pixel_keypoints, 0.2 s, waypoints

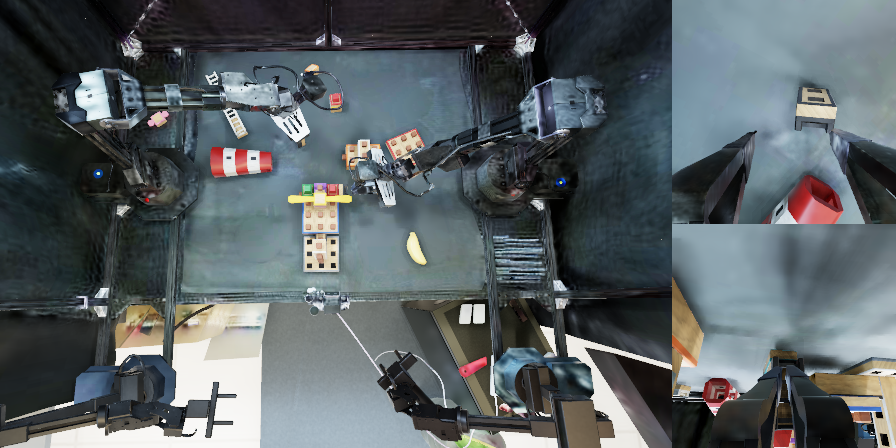R 51 -92 1026, -70 27 66, 21 96 -17, 2. L -118 -265 1000, 10 -3 99, 58 81 -4, 48. Camera 1035, 1 -19 -98

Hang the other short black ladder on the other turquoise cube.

R554426500518446499520453501 L432346506460376499444341503
